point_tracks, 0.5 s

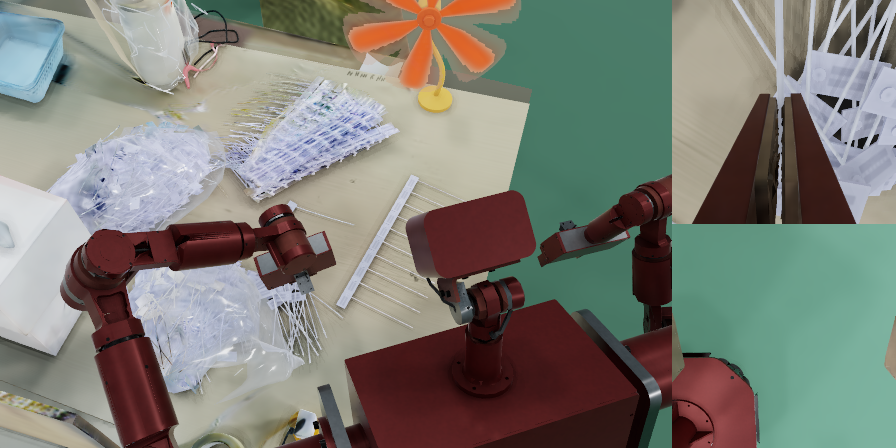R 474 67 1271, -9 33 94, 96 -21 17, 74. L -64 116 1235, 12 44 89, -93 35 -5, 1. Camera 1161, 0 -55 -84
0: (588.1, 238.4, 1.159)
1: (540.3, 260.7, 1.263)
2: (580.3, 251.1, 1.279)
10: (294.5, 257.9, 1.128)
11: (300.2, 282.4, 1.234)
12: (309.6, 278.8, 1.235)

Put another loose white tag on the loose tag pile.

0: (588.1, 238.3, 1.159)
1: (540.2, 260.6, 1.263)
2: (580.3, 251.0, 1.279)
10: (295.7, 263.6, 1.144)
11: (301.1, 287.2, 1.251)
12: (310.2, 283.9, 1.252)
